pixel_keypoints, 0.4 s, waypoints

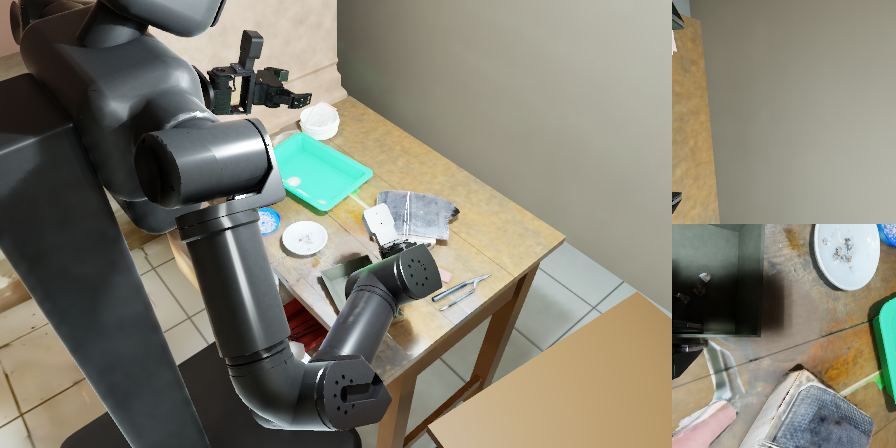R 95 112 1142, -15 17 97, 91 -35 20, 9. L -74 -323 1283, 84 -18 51, 50 62 -61, 107. Camera 920, 0 -70 -72

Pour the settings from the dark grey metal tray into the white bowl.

R561571497541581498550575496
